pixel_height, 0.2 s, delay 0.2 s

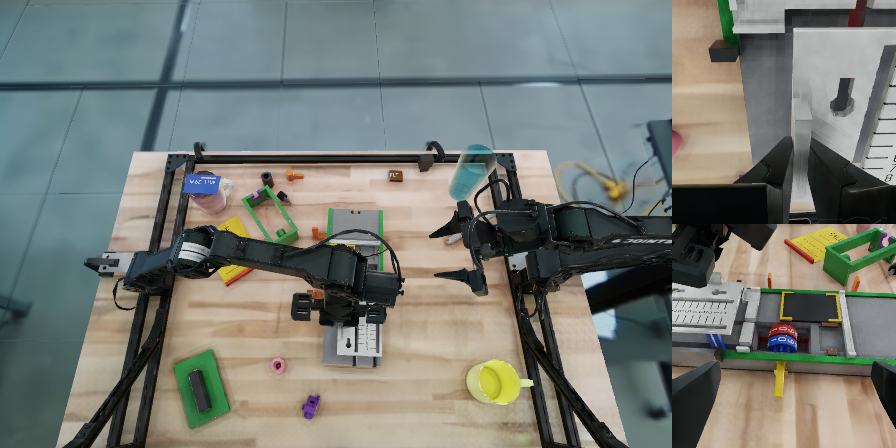R 205 742 270, -85 53 -1, -1 0 100, 81. L 3 829 144, -1 97 -26, 100 0 -5, 7. Camera 937, -1 91 42, 100 1 0

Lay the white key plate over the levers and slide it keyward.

R438255196500500500500 L339326101500500500493
